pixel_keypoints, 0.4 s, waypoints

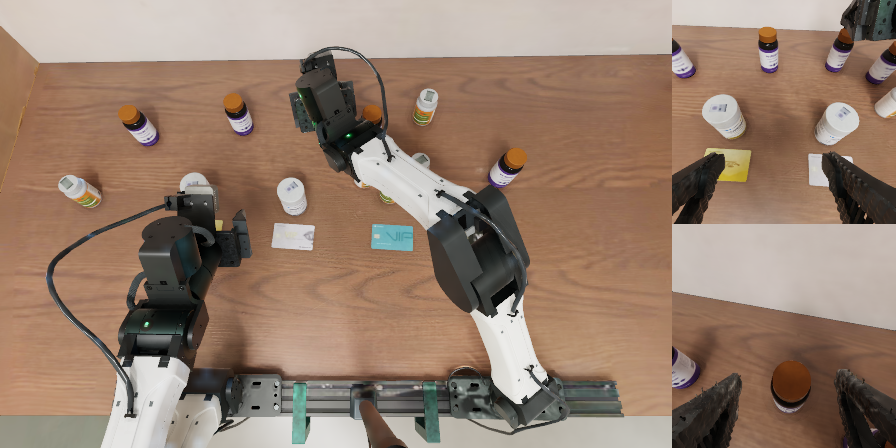R -34 -260 772, -18 -64 75, 97 -22 5, 68. L -198 -11 658, 2 -58 82, 100 0 -2, 70. Camera 788, -2 -33 -94

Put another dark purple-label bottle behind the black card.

R493343503460311502506297503 L362560499412490500356490500
